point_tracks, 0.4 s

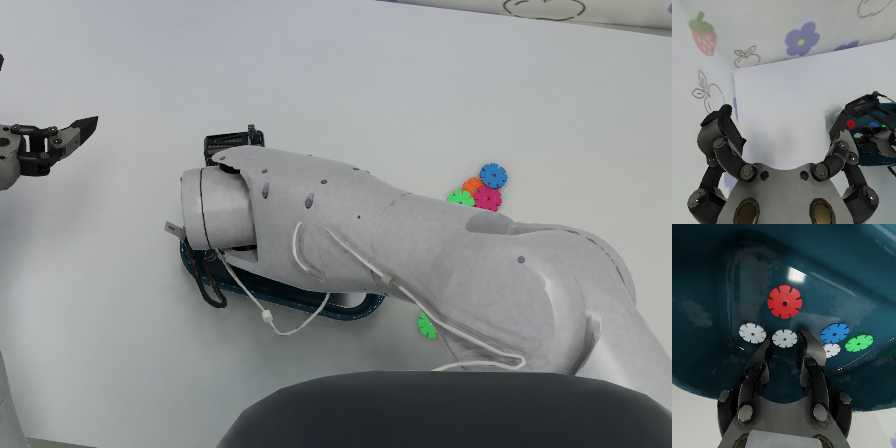R -88 31 1016, 0 19 98, 99 -13 3, 33. L -304 -126 842, 25 -65 71, 95 31 -4, 121. Camera 1020, 0 -19 -98
0: (254.6, 231.2, 0.898)
1: (242.3, 251.9, 1.015)
2: (285.3, 246.5, 1.017)
10: (-33.1, 171.8, 0.756)
11: (99.4, 120.7, 0.839)
12: (-31.0, 77.7, 0.844)

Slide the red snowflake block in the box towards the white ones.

0: (254.3, 229.2, 0.896)
1: (236.8, 250.3, 1.013)
2: (290.2, 243.6, 1.014)
